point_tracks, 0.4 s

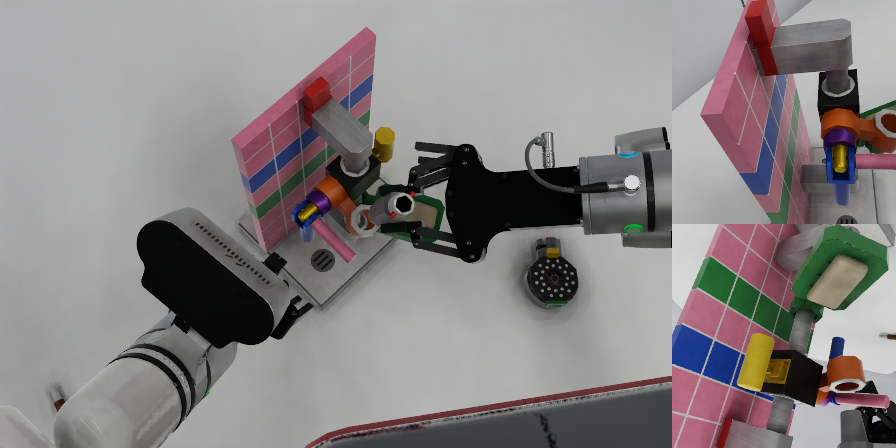R 49 -11 628, -95 6 31, 4 99 -9, 22. L -55 37 691, 30 -32 90, 79 61 -4, 0. Camera 831, 0 -36 -93
0: (558.3, 198.4, 0.591)
1: (398.0, 183.2, 0.630)
2: (400.3, 236.3, 0.626)
10: (211.2, 328.2, 0.583)
11: (281.5, 274.4, 0.690)
12: (263.1, 260.1, 0.691)

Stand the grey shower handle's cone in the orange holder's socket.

0: (552.5, 199.4, 0.594)
1: (393.8, 197.6, 0.631)
2: (394.8, 223.0, 0.629)
10: (211.6, 328.6, 0.583)
11: (281.7, 274.6, 0.690)
12: (263.4, 260.4, 0.691)
